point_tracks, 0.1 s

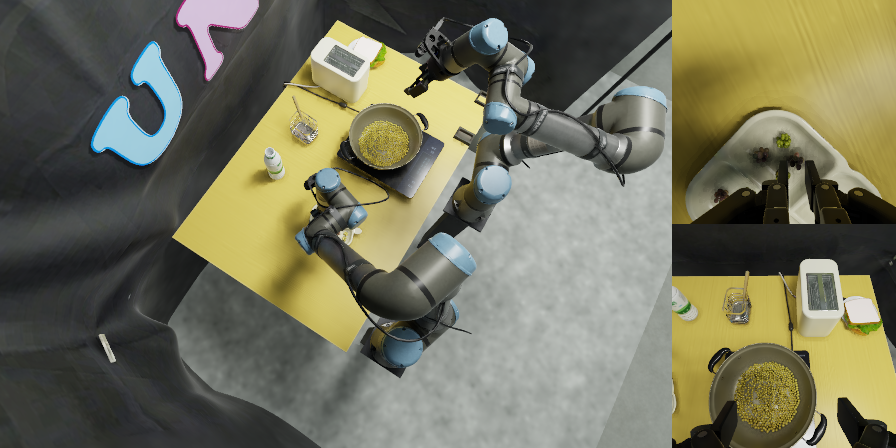R 232 -427 1180, -41 -1 91, 53 -82 22, 87. L -30 -44 1463, -1 26 97, 84 -52 15, 18. Camera 1440, 1 -26 -97
0: (439.4, 67.2, 1.071)
1: (404.7, 94.5, 1.168)
2: (422.1, 68.1, 1.192)
10: (327.8, 201.8, 1.347)
11: (332.3, 209.4, 1.466)
12: (323.7, 214.7, 1.460)

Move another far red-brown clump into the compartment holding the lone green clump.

10: (327.3, 202.8, 1.365)
11: (331.9, 209.9, 1.484)
12: (323.4, 215.3, 1.478)
